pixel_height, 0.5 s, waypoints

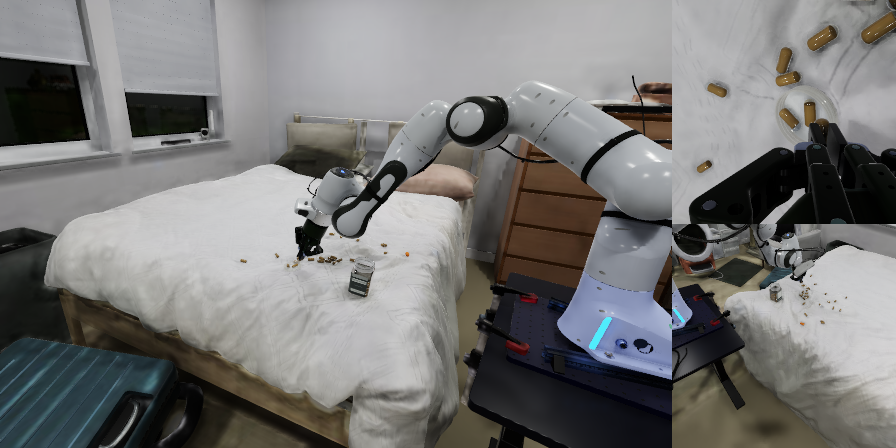R -101 499 1032, -37 89 26, 63 44 -63, 9. Camera 564, 1 35 94, 100 -4 0

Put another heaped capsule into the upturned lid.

R300259049499500500511
